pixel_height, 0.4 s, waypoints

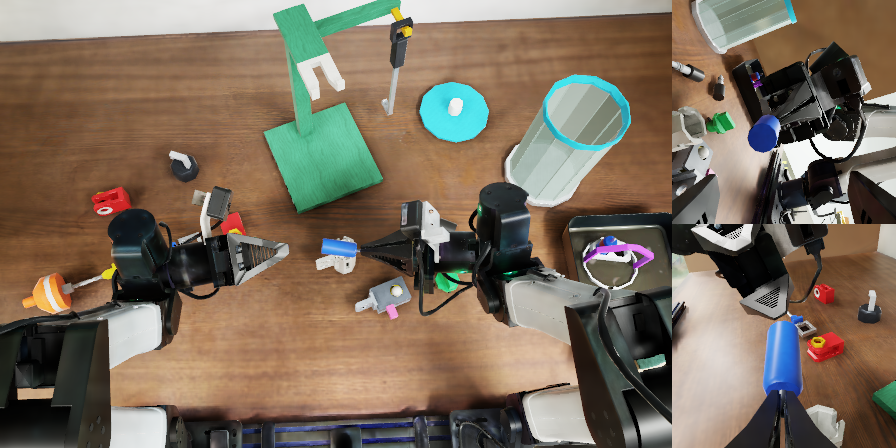R 37 740 249, -98 15 9, 10 7 99, 4. L -85 719 242, 98 5 20, 11 -94 -33, 64. Camera 890, -1 93 36, 100 1 0

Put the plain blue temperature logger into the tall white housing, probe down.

R361247162501493503496 L280251171500500500501
